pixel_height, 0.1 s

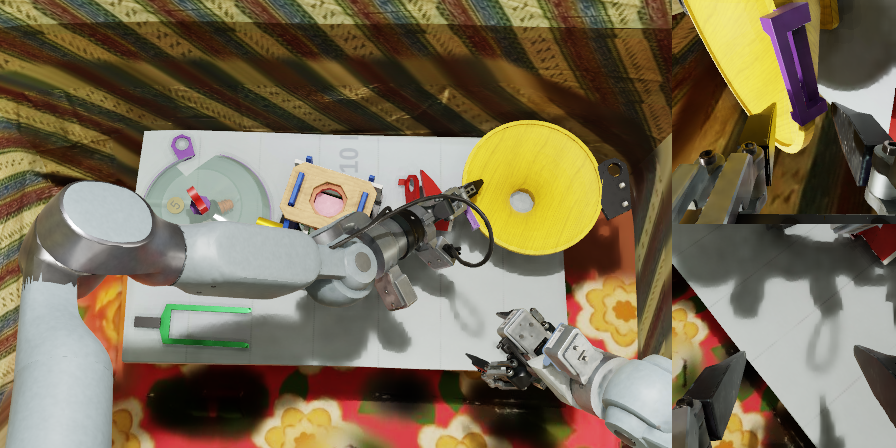R 209 1191 168, -45 81 37, 63 0 78, 72. L 203 1233 399, 68 49 55, -58 82 -1, 36. Camera 1316, 0 96 27, 100 0 0

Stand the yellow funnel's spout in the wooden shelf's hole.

R485336125500500500499 L470188082500500500496
